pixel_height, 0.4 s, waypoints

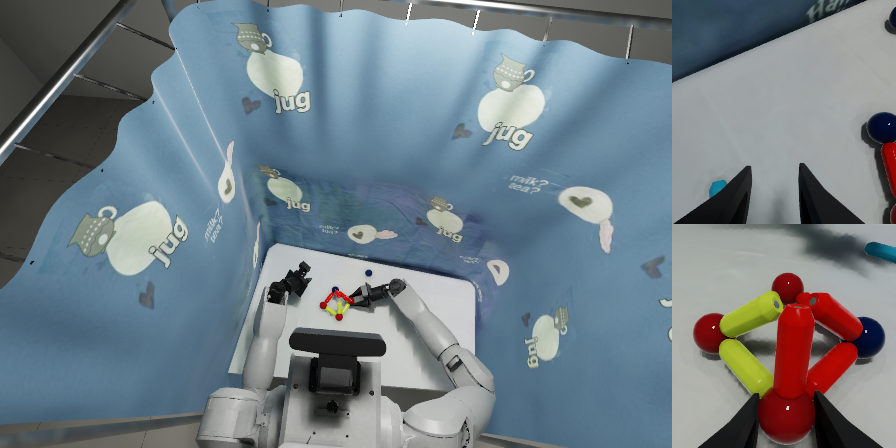R 103 1375 389, -90 42 -15, -17 0 99, 34. L -92 1314 471, 51 68 53, 73 -2 -68, 30. Camera 1400, 2 87 49, 100 -2 0

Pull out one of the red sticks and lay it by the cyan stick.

R351301027498500509493 L315283093502523498501
